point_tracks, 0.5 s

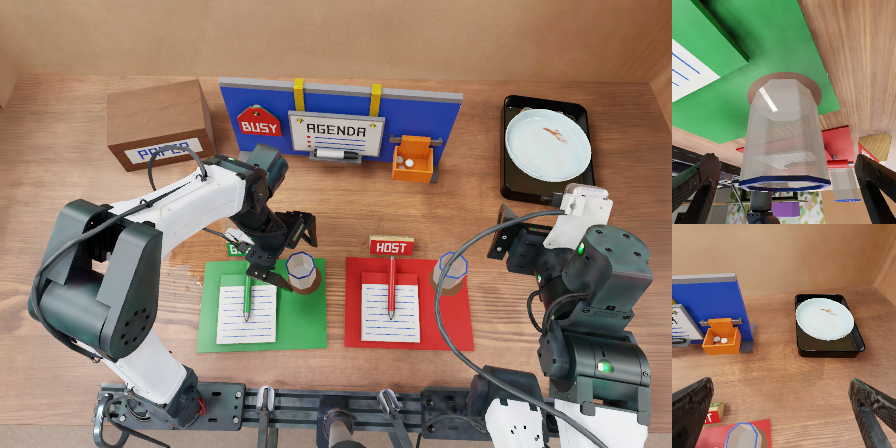R 284 -7 601, 15 -61 78, 99 16 -6, 94. L -67 72 779, 44 59 68, 46 -80 39, 94. Camera 799, 1 -45 -89
0: (561.2, 280.0, 0.508)
1: (497.7, 212.4, 0.605)
2: (580.5, 225.4, 0.598)
10: (262.0, 225.1, 0.698)
11: (313.9, 238.5, 0.802)
12: (282.9, 290.8, 0.757)

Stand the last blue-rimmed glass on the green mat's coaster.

0: (560.9, 280.1, 0.508)
1: (497.4, 212.3, 0.605)
2: (580.4, 225.4, 0.598)
10: (229.7, 198.1, 0.622)
11: (287.3, 211.4, 0.733)
12: (246.8, 266.4, 0.701)
